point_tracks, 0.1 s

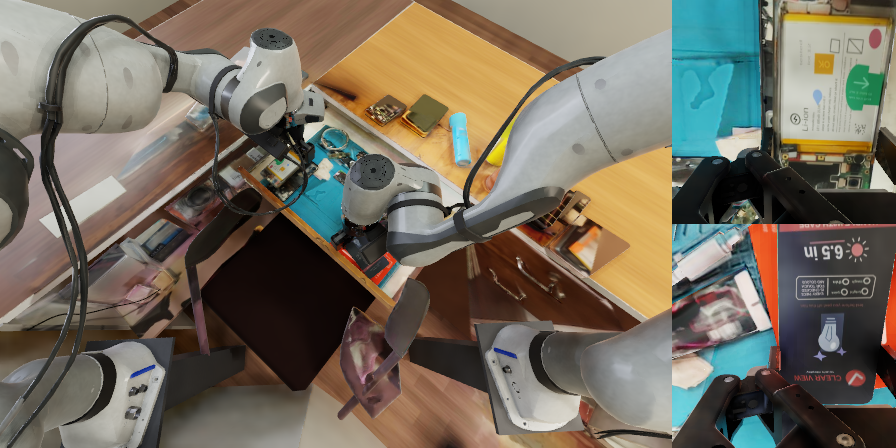R 47 38 755, -4 36 93, -80 55 -24, 71. L -118 -193 781, -3 35 94, -77 -61 20, 71. Camera 734, 3 -35 -93
0: (357.8, 221.7, 0.643)
1: (365.7, 228.4, 0.766)
2: (339.8, 247.1, 0.744)
10: (289.4, 127.6, 0.668)
11: (283.0, 147.4, 0.790)
12: (306.5, 165.4, 0.771)

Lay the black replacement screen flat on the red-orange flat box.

0: (357.3, 222.1, 0.650)
1: (359.6, 232.5, 0.768)
2: (345.3, 242.9, 0.755)
10: (289.4, 127.7, 0.668)
11: (288.1, 151.3, 0.786)
12: (301.2, 161.4, 0.775)
